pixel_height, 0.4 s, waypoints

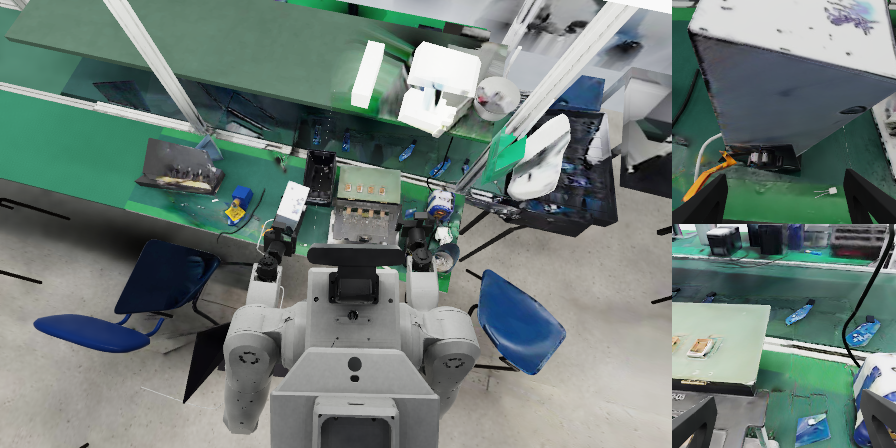R 279 1245 433, -1 34 94, 100 0 1, 90. L -201 1263 360, 14 63 76, 98 3 -19, 71. Camera 1436, -1 95 30, 100 1 0

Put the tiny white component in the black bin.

R413213191500500500499 L287240151490535512472
